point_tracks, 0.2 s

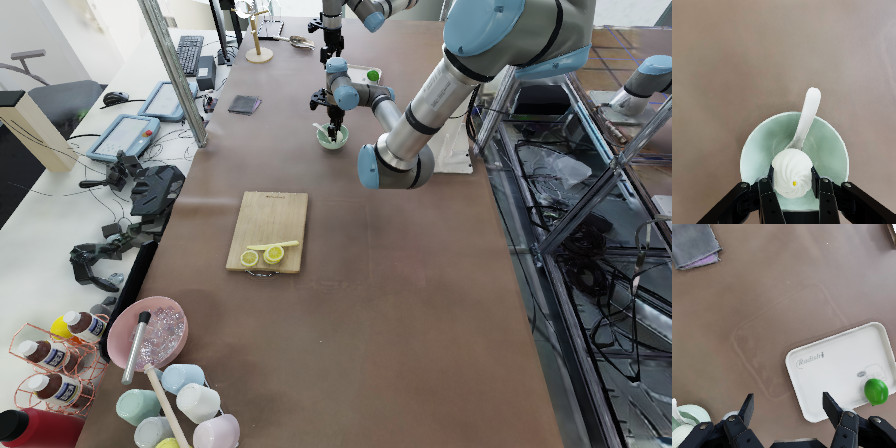R -16 -695 1517, 0 58 81, 53 -69 50, 88. L 0 -367 1448, -1 58 81, 31 -77 56, 49. Camera 1012, 1 -58 -81
0: (332.3, 38.0, 1.419)
1: (325.7, 71.6, 1.490)
2: (338.8, 60.3, 1.543)
10: (336.3, 112.2, 1.350)
11: (338.5, 131.4, 1.467)
12: (333.4, 141.6, 1.429)

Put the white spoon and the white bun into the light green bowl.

10: (336.1, 112.4, 1.350)
11: (339.1, 130.1, 1.472)
12: (332.5, 143.3, 1.423)
